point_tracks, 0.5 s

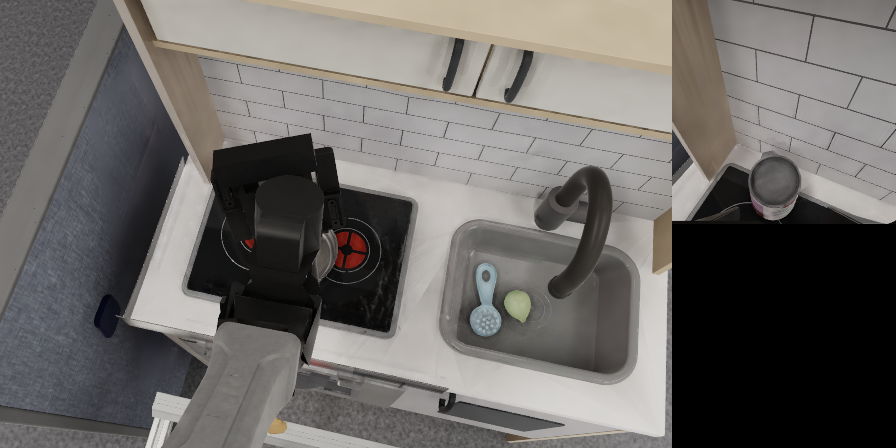R -60 -40 713, -12 -68 72, 98 -18 -1, 74. Camera 816, 0 -36 -93
0: (292.2, 264.4, 0.627)
1: (246.7, 197.2, 0.713)
2: (324.8, 183.2, 0.713)

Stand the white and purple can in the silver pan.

0: (277.5, 267.0, 0.652)
1: (239.3, 193.2, 0.733)
2: (316.4, 188.4, 0.736)
